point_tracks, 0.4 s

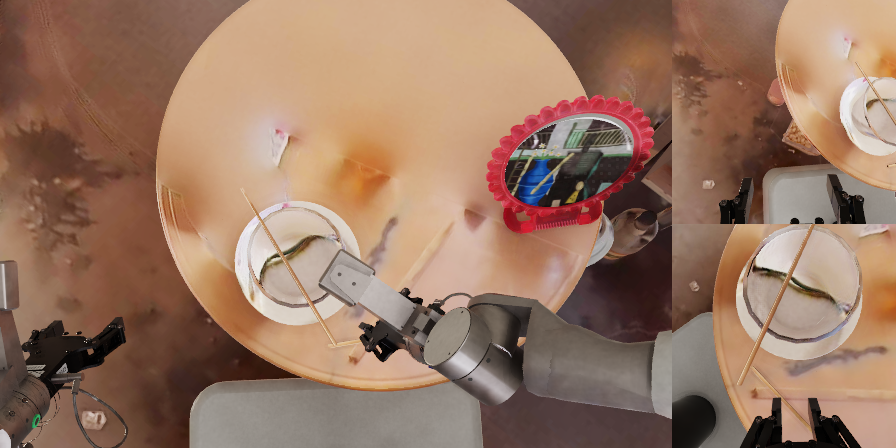R 49 119 1097, -35 -3 94, 57 -80 18, 25. L -285 120 996, 18 -35 92, 97 -7 -22, 69. Camera 1199, 0 -22 -98
0: (416.7, 332.4, 0.985)
1: (365.3, 332.8, 1.093)
2: (385.2, 303.8, 1.101)
10: (34.0, 383.5, 0.886)
11: (122.1, 327.2, 0.986)
12: (51.0, 330.6, 1.005)

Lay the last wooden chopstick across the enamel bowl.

0: (456.6, 328.3, 1.021)
1: (402.9, 341.1, 1.126)
2: (413.5, 308.2, 1.135)
10: (34.1, 383.5, 0.885)
11: (122.3, 327.2, 0.986)
12: (51.1, 330.6, 1.005)
